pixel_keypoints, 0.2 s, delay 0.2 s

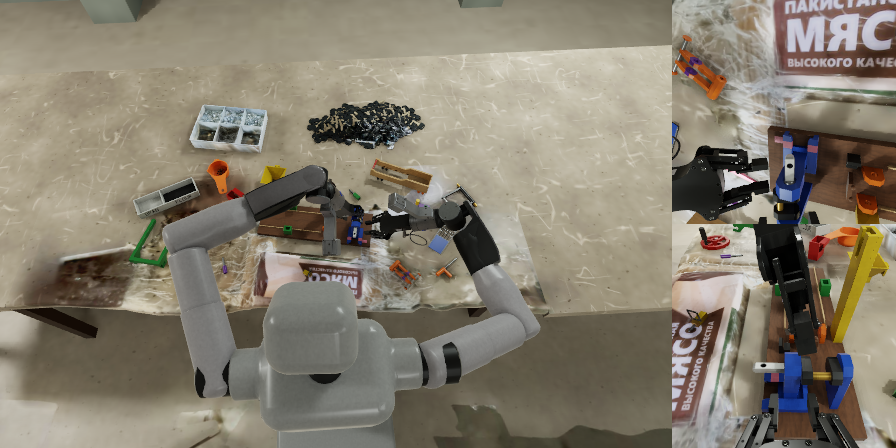R 104 12 1214, -86 14 49, 13 -87 48, 27. L 49 -24 1173, 36 26 90, -93 6 36, 40. Camera 1145, -1 -48 -88

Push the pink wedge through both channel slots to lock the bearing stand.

R572495493535516493537493497 L502471500508489499524487502
